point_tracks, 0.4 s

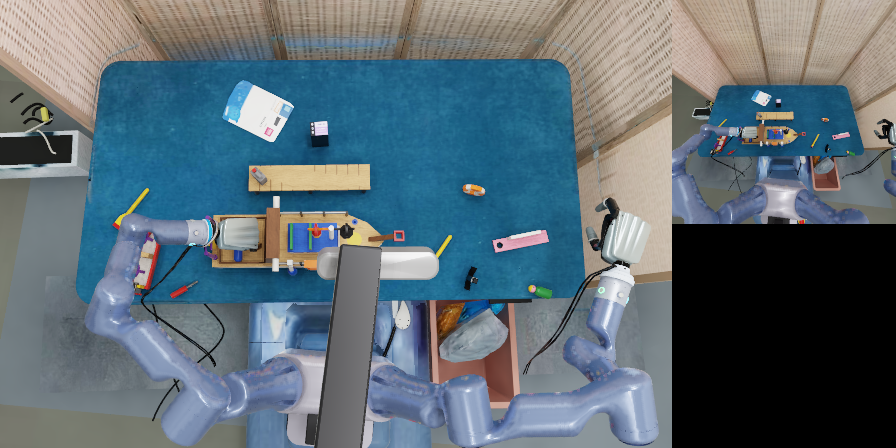R 571 -8 1141, -36 -37 86, 29 -92 -27, 34, tips -34 79 132, -32 136 132, -28 83 92, -42 84 79, -72 98 93. L -258 53 1356, -24 33 91, 97 5 24, 37, tips 17 78 125, 15 137 127, 15 85 84, 29 85 71, 58 99 87. Camera 1422, 0 -17 -99
0: (641.8, 242.0, 1.038)
1: (589.5, 231.6, 1.148)
2: (599.8, 209.2, 1.134)
3: (-0.034, 0.079, 0.132)
4: (-0.032, 0.136, 0.132)
5: (-0.028, 0.083, 0.092)
6: (-0.042, 0.084, 0.079)
7: (-0.072, 0.098, 0.093)
10: (241.0, 229.4, 1.246)
11: (248.6, 244.5, 1.363)
12: (226.6, 243.5, 1.349)
13: (0.017, 0.078, 0.125)
14: (0.015, 0.137, 0.127)
15: (0.015, 0.085, 0.084)
16: (0.029, 0.085, 0.071)
17: (0.058, 0.099, 0.087)

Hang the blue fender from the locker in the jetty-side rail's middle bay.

0: (641.7, 242.1, 1.038)
1: (589.7, 231.3, 1.148)
2: (599.7, 209.7, 1.134)
3: (-0.034, 0.079, 0.133)
7: (-0.072, 0.097, 0.093)
10: (241.4, 230.0, 1.251)
11: (244.8, 245.0, 1.365)
12: (231.3, 244.4, 1.357)
13: (0.017, 0.081, 0.124)
14: (0.014, 0.128, 0.125)
